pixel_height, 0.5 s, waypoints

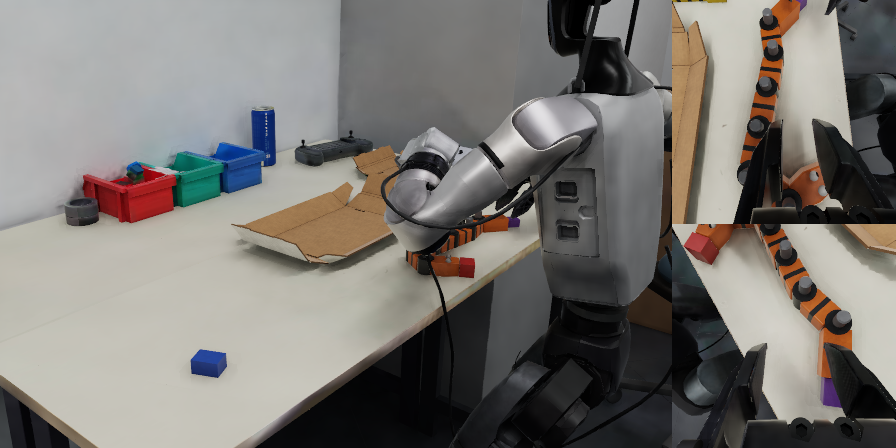R 317 424 1210, -61 74 -27, -32 7 94, 49. L 199 403 1098, 44 72 54, 77 1 -64, 23. Camera 478, 0 35 94, 100 0 0

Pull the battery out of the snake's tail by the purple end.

R527196065505516507497 L453212067492517505516
